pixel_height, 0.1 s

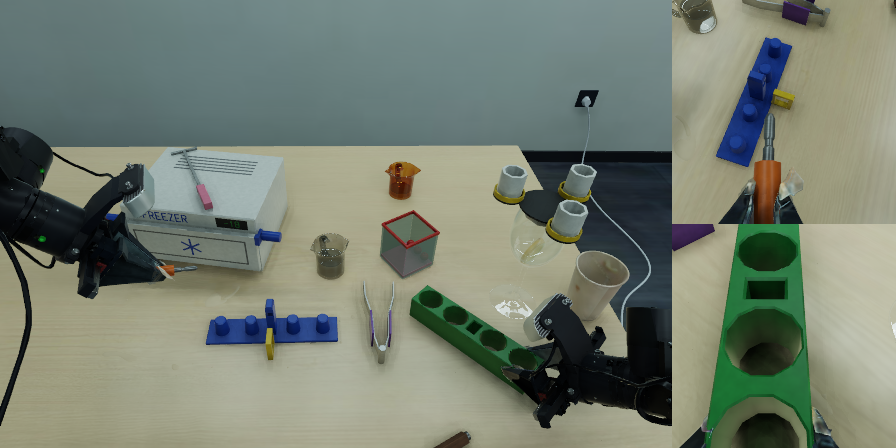R 256 574 370, -57 59 57, 71 1 70, 42. L -219 410 393, 67 72 16, 32 -9 -94, 12. Camera 605, 0 65 76, 100 0 0

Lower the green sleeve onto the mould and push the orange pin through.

R524352072501496501458 L184284182488477528488
